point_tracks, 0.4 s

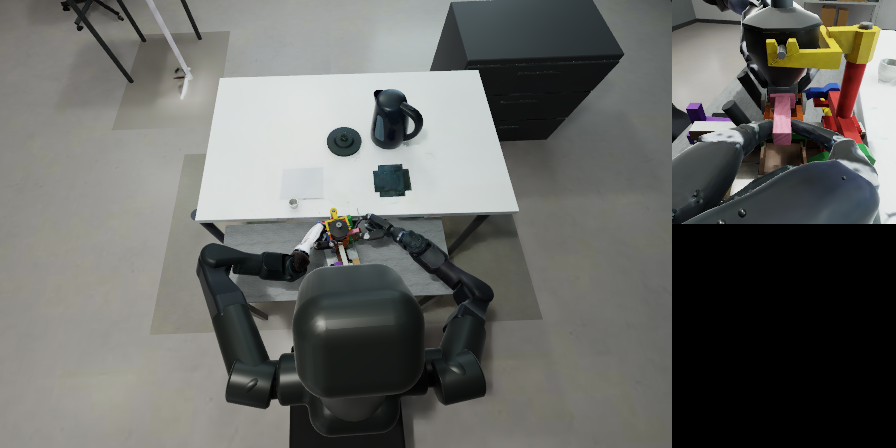R 70 24 1114, -92 34 17, -26 -89 39, 12, tips 0 103 165, -2 139 179, -10 98 117, -31 99 119, -48 100 120. L 3 44 1106, 84 17 52, -9 -89 44, 31, tips -7 110 158, -6 166 167, 8 110 110, 33 113 109, 41 114 111. Camera 1092, -2 -40 -92
0: (386.9, 219.2, 1.094)
1: (356.6, 234.6, 1.108)
2: (354.1, 226.8, 1.120)
3: (0.000, 0.103, 0.165)
4: (-0.002, 0.139, 0.179)
5: (-0.010, 0.098, 0.117)
6: (-0.031, 0.099, 0.119)
7: (-0.048, 0.100, 0.120)
10: (307.2, 230.7, 1.044)
11: (336.1, 229.8, 1.118)
12: (337.4, 242.6, 1.095)
13: (-0.007, 0.110, 0.158)
14: (-0.006, 0.166, 0.167)
15: (0.008, 0.110, 0.110)
16: (0.033, 0.113, 0.109)
17: (0.041, 0.114, 0.111)

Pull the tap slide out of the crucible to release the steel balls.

0: (387.8, 219.0, 1.094)
1: (357.0, 232.8, 1.110)
2: (355.4, 227.8, 1.117)
3: (0.000, 0.102, 0.165)
4: (-0.002, 0.140, 0.179)
10: (307.2, 230.7, 1.044)
11: (336.5, 233.6, 1.111)
12: (337.0, 238.7, 1.102)
